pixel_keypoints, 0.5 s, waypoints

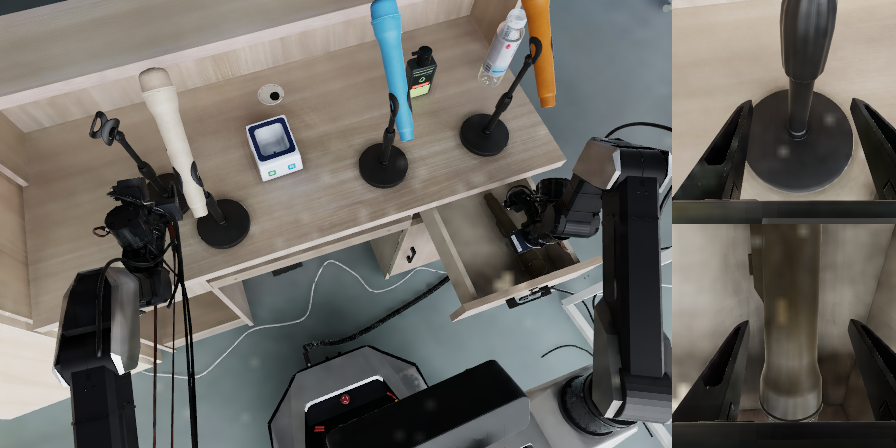R 442 37 1047, 3 17 99, 92 -40 5, 63. L -367 -71 889, -18 -74 65, 98 -17 8, 63. Camera 879, 0 -39 -92

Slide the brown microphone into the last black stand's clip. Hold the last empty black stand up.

R704514511673531510689521509 L316498517326432512316435518
